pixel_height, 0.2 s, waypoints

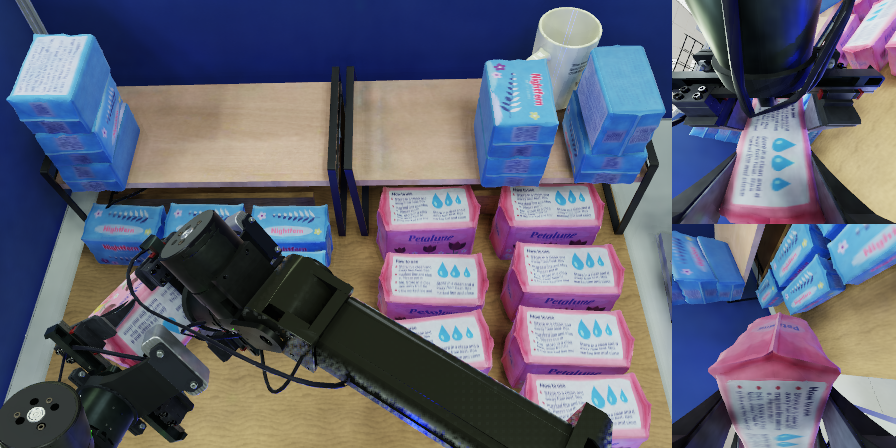R -214 629 324, -62 67 41, 54 74 -40, 71. L -231 617 278, 22 32 92, 53 75 -39, 73. Camera 859, -5 83 55, 100 6 0

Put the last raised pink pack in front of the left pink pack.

R178296230499500500459 L154330242500500500516
